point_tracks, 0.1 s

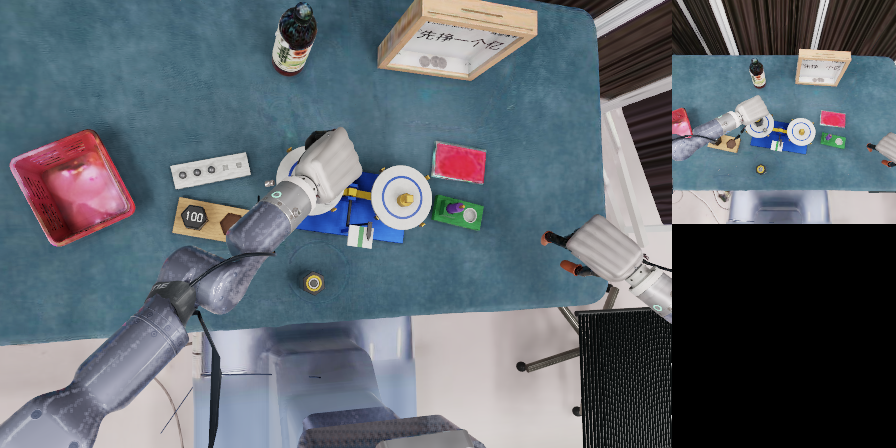R 417 56 874, -41 23 88, -69 -71 -14, 47, tips -15 90 129, -26 136 140, -29 76 89, -43 78 74, -58 79 61. L -34 -86 755, -26 5 97, 83 -50 25, 18, tips 5 97 116, 25 114 141, 23 80 76, 40 82 68, 57 81 60. Camera 894, 25 -5 -97
0: (616.1, 240.7, 0.768)
1: (567.1, 265.6, 0.878)
2: (544.9, 240.9, 0.869)
3: (-0.015, 0.090, 0.129)
4: (-0.026, 0.136, 0.140)
5: (-0.029, 0.076, 0.089)
6: (-0.043, 0.078, 0.074)
7: (-0.058, 0.079, 0.061)
10: (334.0, 158.1, 0.639)
11: (325.2, 166.3, 0.759)
12: (305.7, 177.2, 0.750)
13: (0.005, 0.097, 0.116)
14: (0.025, 0.114, 0.141)
15: (0.023, 0.080, 0.076)
16: (0.040, 0.082, 0.068)
17: (0.057, 0.081, 0.060)

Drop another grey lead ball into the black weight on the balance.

0: (616.2, 240.6, 0.768)
1: (568.1, 266.5, 0.879)
2: (544.0, 239.7, 0.868)
3: (-0.015, 0.091, 0.128)
4: (-0.026, 0.135, 0.140)
10: (339.2, 155.3, 0.616)
11: (331.1, 163.4, 0.737)
12: (307.3, 176.7, 0.726)
